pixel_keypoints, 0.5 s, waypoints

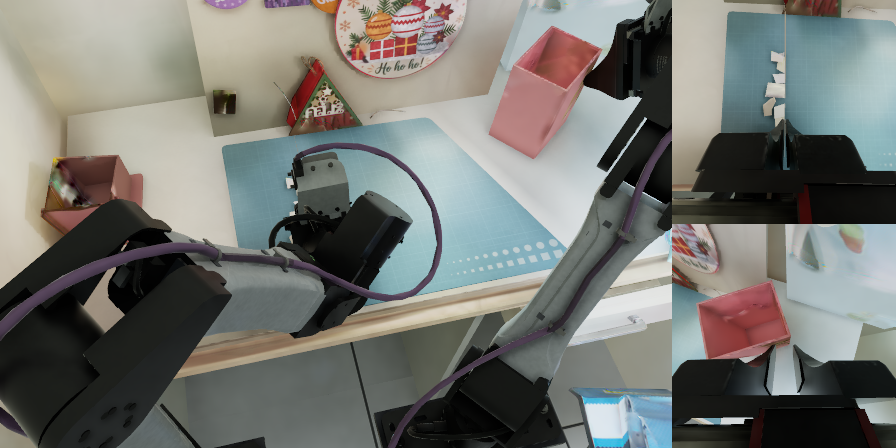R 378 -215 833, -50 -33 80, 83 -43 34, 27. L -22 26 778, -17 -40 90, 98 -20 9, 2. Camera 706, 2 -53 -85

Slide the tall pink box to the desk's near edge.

R839276485746263483766246481 L491603499480536499467540499
